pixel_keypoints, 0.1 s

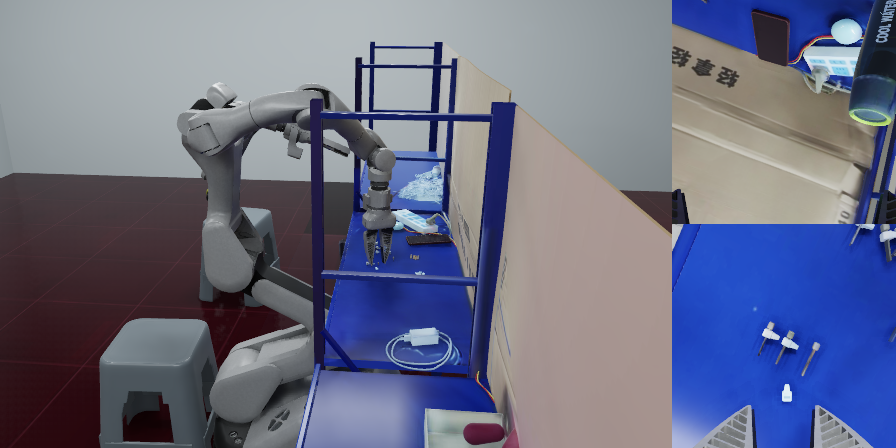R 133 114 1899, 0 94 34, 95 -11 30, 36. L 39 -261 2152, 92 39 5, -4 -3 100, 119. Camera 798, 0 -94 -34

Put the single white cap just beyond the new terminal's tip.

R544488489534543488553540490
